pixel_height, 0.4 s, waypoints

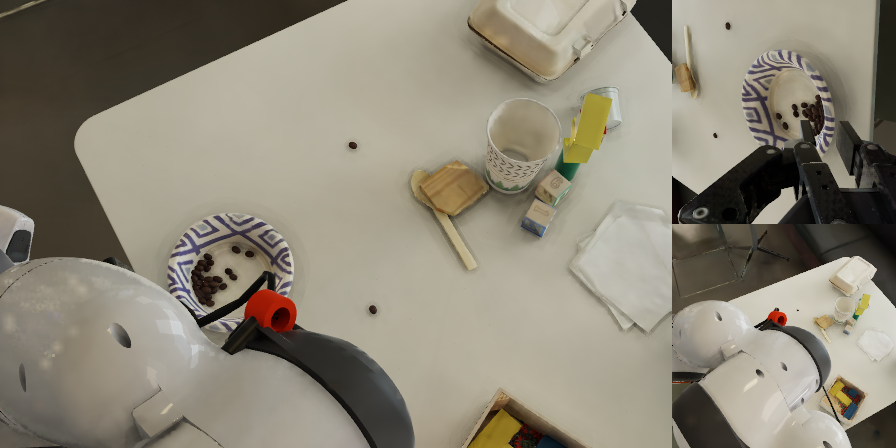R -217 1018 347, 61 76 24, -70 66 -28, 24. Camera 1131, 0 92 40, 100 0 0

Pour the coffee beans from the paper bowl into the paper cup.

R138296087503497493501
